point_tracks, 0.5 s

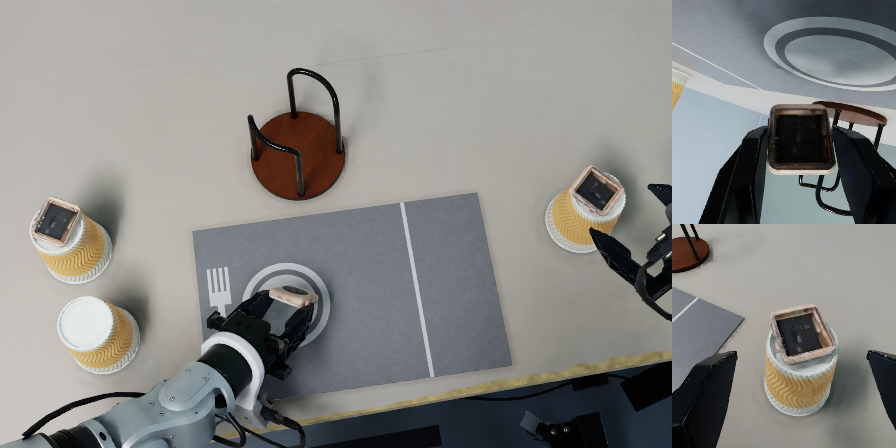R 278 -9 871, -53 -54 65, 81 -56 19, 71. L -47 79 906, 48 -47 74, -88 -29 38, 38. Camera 938, 0 -31 -95
0: (731.6, 288.5, 0.793)
1: (592.7, 241.2, 0.862)
2: (664.4, 187.4, 0.880)
10: (219.1, 377.2, 0.817)
11: (264.0, 295.0, 0.917)
12: (314.1, 314.1, 0.895)

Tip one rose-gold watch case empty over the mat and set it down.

0: (731.5, 288.5, 0.793)
1: (592.9, 240.9, 0.862)
2: (663.9, 187.6, 0.880)
10: (214.7, 370.7, 0.817)
11: (273.8, 290.7, 0.908)
12: (290.9, 300.7, 0.903)
